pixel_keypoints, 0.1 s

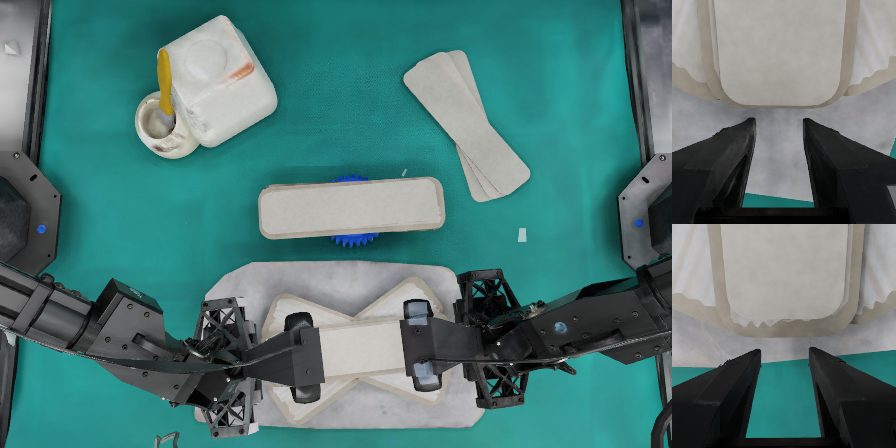R 163 144 750, -16 20 97, -11 -98 19, 25. L -110 174 748, 16 18 97, 12 97 -20, 24. Camera 811, 0 -20 -98

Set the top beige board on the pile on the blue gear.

R657666500621693500617645499 L391708505425724505422677504
